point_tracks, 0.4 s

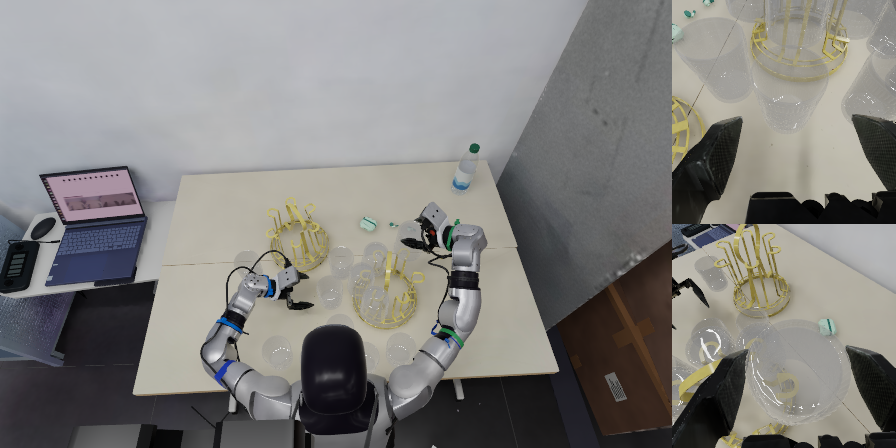R 199 19 1009, -69 -8 72, 57 -68 47, 70. L -81 193 1098, 85 16 51, 19 81 -56, 81. Camera 1128, -3 -55 -83
0: (452.3, 235.8, 0.923)
1: (402.9, 243.2, 0.988)
2: (419.0, 219.8, 1.030)
10: (269.1, 288.1, 1.037)
11: (310.7, 307.3, 1.069)
12: (305.5, 275.5, 1.126)

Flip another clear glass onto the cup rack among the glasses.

0: (452.6, 236.0, 0.918)
1: (403.8, 240.1, 0.985)
2: (417.4, 220.2, 1.019)
10: (269.8, 288.5, 1.044)
11: (311.2, 307.3, 1.078)
12: (305.5, 275.6, 1.135)
